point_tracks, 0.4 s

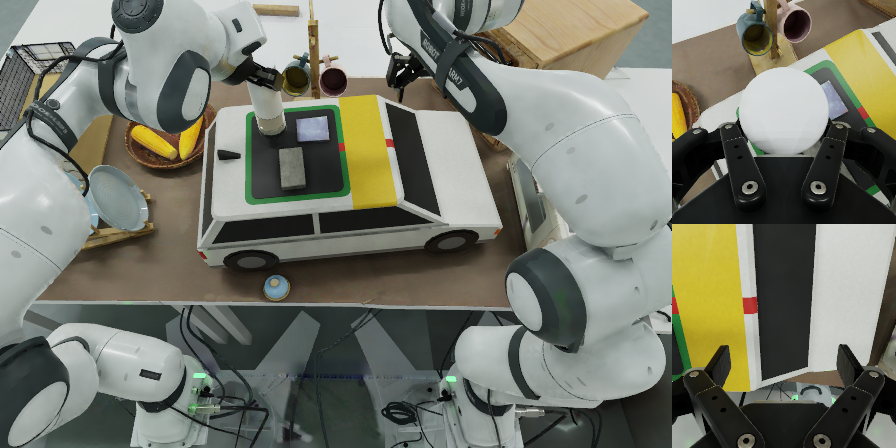R 172 -253 820, 1 48 88, 100 -9 3, 87. L -146 -282 806, 24 -8 97, 91 35 -20, 62. Camera 979, -2 -48 -88
0: (433.5, 46.7, 0.715)
1: (395.4, 100.1, 0.819)
2: (448.1, 95.8, 0.822)
10: (232.3, 62.6, 0.690)
11: (280.5, 87.1, 0.798)
12: (244.1, 75.5, 0.815)

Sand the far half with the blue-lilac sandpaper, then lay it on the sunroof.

0: (433.4, 46.7, 0.717)
1: (395.4, 100.2, 0.821)
2: (448.4, 95.6, 0.824)
10: (232.6, 63.8, 0.691)
11: (271.7, 85.0, 0.802)
12: (253.1, 79.3, 0.811)
